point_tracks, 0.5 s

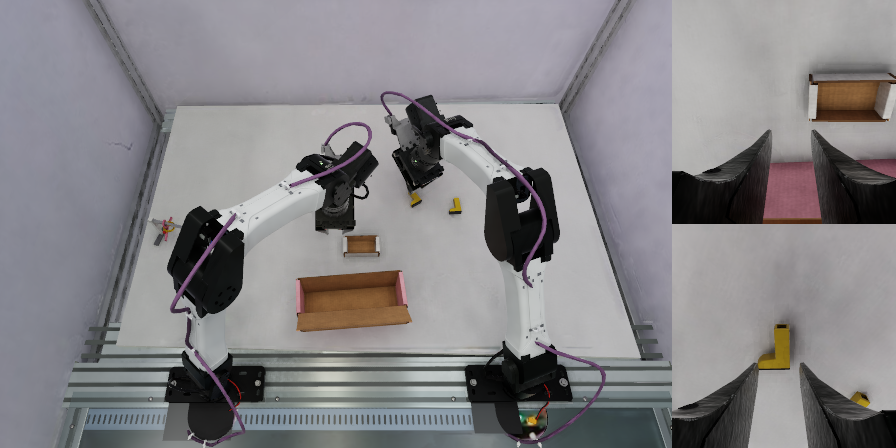R 192 -94 1079, -17 20 97, 86 -44 24, 31. L -2 8 980, 1 15 99, 100 0 -1, 29. Camera 946, -4 -50 -87
0: (433.7, 169.8, 0.963)
1: (406.3, 189.8, 1.072)
2: (423.4, 181.0, 1.085)
10: (334.1, 218.6, 0.861)
11: (346.1, 227.5, 0.980)
12: (323.9, 227.4, 0.980)

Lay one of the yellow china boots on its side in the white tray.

0: (435.1, 169.3, 0.953)
1: (408.5, 190.2, 1.064)
2: (425.3, 181.0, 1.075)
10: (334.0, 218.7, 0.861)
11: (346.2, 227.6, 0.980)
12: (323.6, 227.5, 0.980)
